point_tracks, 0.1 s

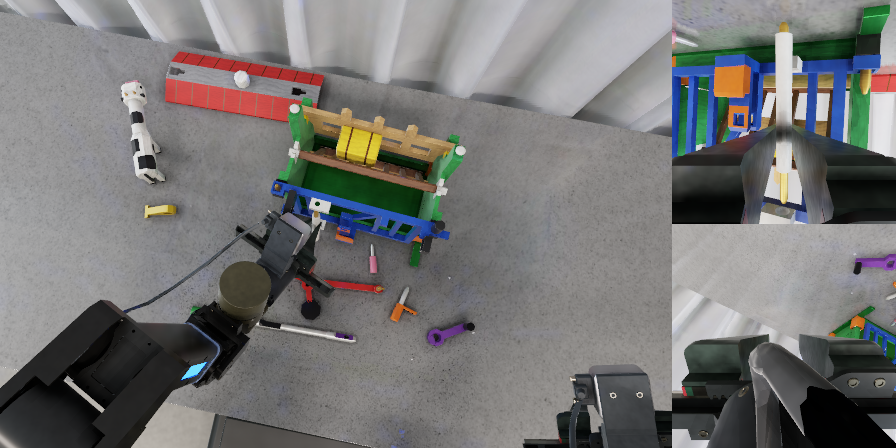R 287 180 486, 23 -44 87, -94 14 32, 30. L -36 5 697, 53 -64 55, -82 -54 16, 12. Camera 768, 1 -21 -98
0: (639.3, 497.3, 0.381)
1: (626.2, 389.7, 0.478)
2: (574.7, 390.7, 0.494)
10: (265.1, 282.1, 0.631)
11: (304.5, 221.6, 0.700)
12: (321.1, 232.7, 0.695)

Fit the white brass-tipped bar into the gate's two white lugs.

0: (639.1, 497.2, 0.382)
1: (626.4, 389.6, 0.478)
2: (574.1, 390.6, 0.494)
10: (265.1, 281.6, 0.630)
11: (307.9, 222.6, 0.696)
12: (318.4, 229.6, 0.693)
